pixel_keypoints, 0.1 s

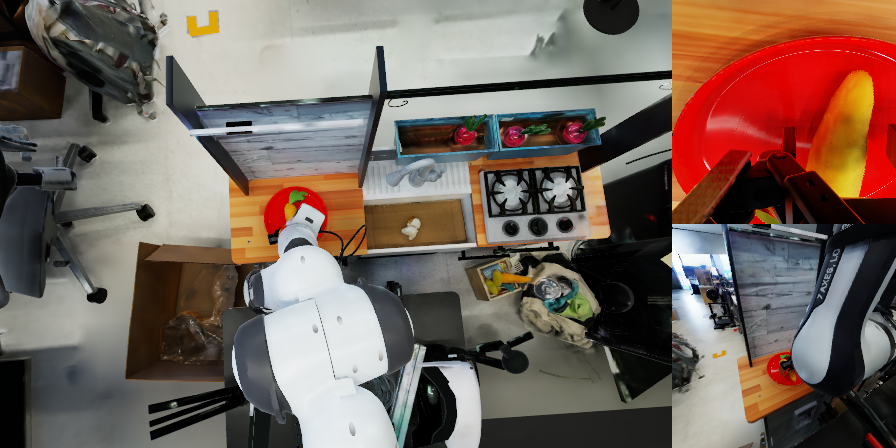R -123 7 1103, -16 -17 97, -96 25 -11, 57. Camera 1118, 0 -14 -99

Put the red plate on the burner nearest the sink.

R461515500469499500446508501
